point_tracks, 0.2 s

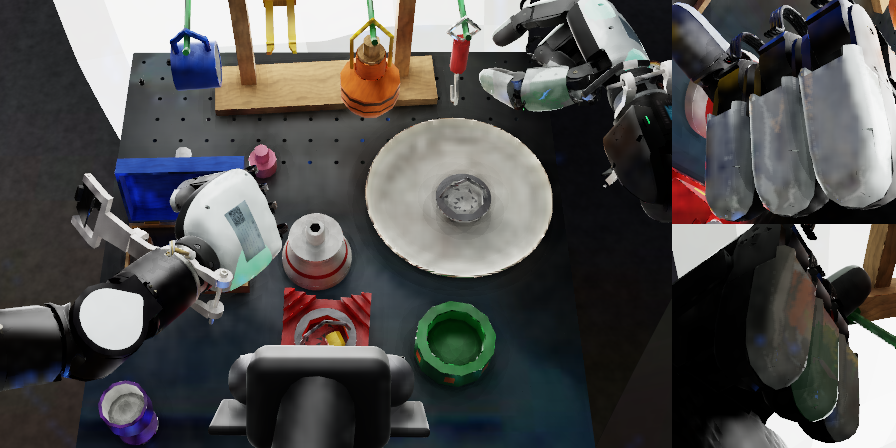R 164 -168 905, -93 -13 35, -29 84 -45, 36, tips 21 99 77, 25 40 84, 22 75 6, 41 72 -3, 58 70 -12. L -141 20 903, -17 30 94, 75 -58 32, 14, tips 28 -91 75, 30 -54 81, 13 -78 8, 31 -76 -3, 47 -74 -13. Camera 859, -1 -48 -87
0: (622.0, 66.0, 0.863)
1: (504.2, 36.5, 0.918)
2: (492.4, 78.9, 0.893)
3: (0.021, 0.099, 0.077)
4: (0.025, 0.040, 0.084)
5: (0.022, 0.075, 0.006)
6: (0.041, 0.072, -0.003)
7: (0.058, 0.070, -0.012)
10: (199.1, 206.1, 0.790)
11: (209.0, 234.1, 0.908)
12: (182.1, 253.8, 0.897)
13: (0.028, -0.091, 0.075)
14: (0.030, -0.054, 0.081)
15: (0.013, -0.078, 0.008)
16: (0.031, -0.076, -0.003)
17: (0.047, -0.074, -0.013)

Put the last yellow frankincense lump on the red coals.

0: (624.4, 64.9, 0.863)
1: (506.9, 33.5, 0.919)
2: (494.2, 80.4, 0.891)
3: (0.021, 0.098, 0.077)
10: (221.3, 218.8, 0.762)
11: (227.7, 249.8, 0.878)
12: (210.4, 260.6, 0.872)
